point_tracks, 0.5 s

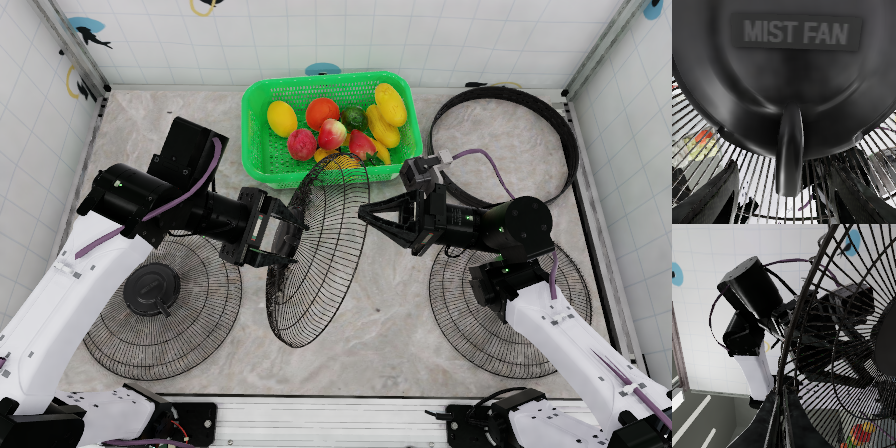R 43 -15 580, -99 -15 -8, -13 41 90, 2. L -60 26 624, 79 30 53, 30 -95 8, 47. Camera 857, 0 -42 -91
0: (455.9, 226.2, 0.589)
1: (370.0, 208.6, 0.570)
2: (366.6, 216.0, 0.590)
10: (214.6, 216.2, 0.560)
11: (301.3, 219.9, 0.627)
12: (286.7, 264.9, 0.621)

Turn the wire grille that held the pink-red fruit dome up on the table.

0: (455.4, 226.2, 0.590)
1: (369.2, 208.9, 0.572)
2: (366.2, 215.5, 0.590)
10: (213.7, 216.9, 0.559)
11: (295.3, 234.7, 0.626)
12: (291.0, 248.1, 0.624)
